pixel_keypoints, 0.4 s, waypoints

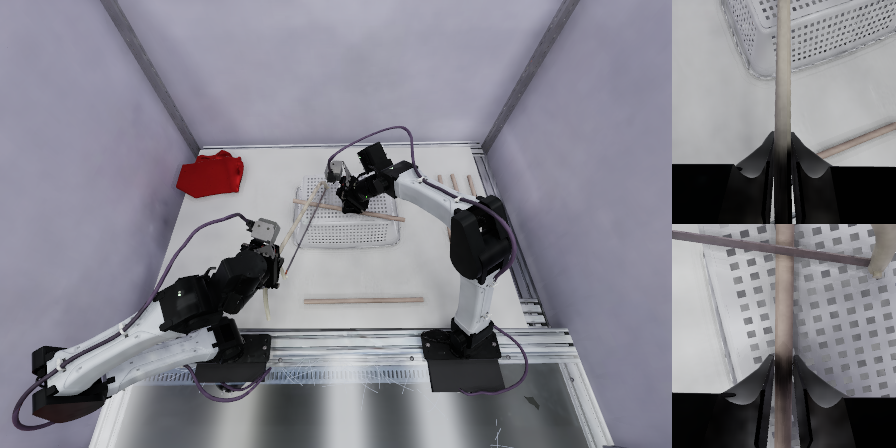R 28 -50 885, -68 24 70, 21 -84 50, 14. L -138 85 700, 33 -44 83, 94 27 -23, 10. Camera 860, -2 -51 -86

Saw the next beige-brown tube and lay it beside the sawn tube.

R539458500508479504510472496 L414605510445561516438558512
